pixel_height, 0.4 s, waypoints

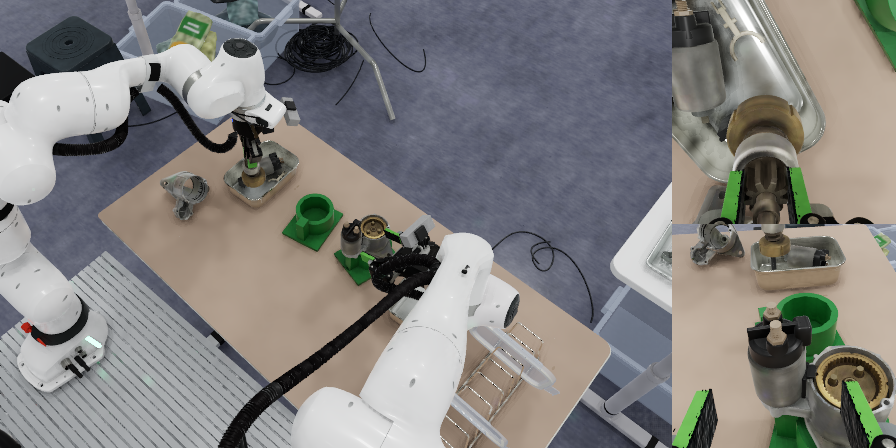R 88 1113 679, -69 35 63, 68 1 74, 76. L -215 1148 954, -8 100 -3, 36 1 -93, 28. Camera 1303, 0 83 55, 100 0 0

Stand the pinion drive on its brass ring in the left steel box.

R376245188500500500500 L251163137500500500472
